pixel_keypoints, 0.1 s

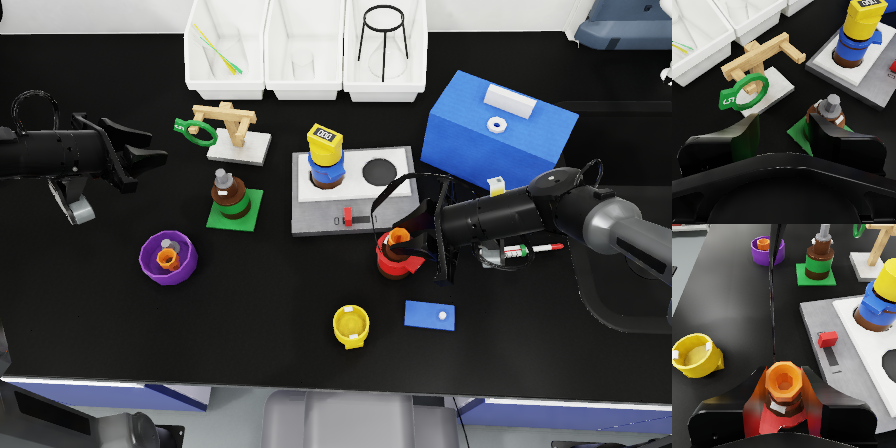R 97 21 669, -76 21 61, 14 -87 48, 30. L -281 -113 684, 63 -16 76, 64 66 -39, 41. Camera 697, -4 -48 -87

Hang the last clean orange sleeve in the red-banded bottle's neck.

R643496504566530515567512493 L230394500327408499305370501
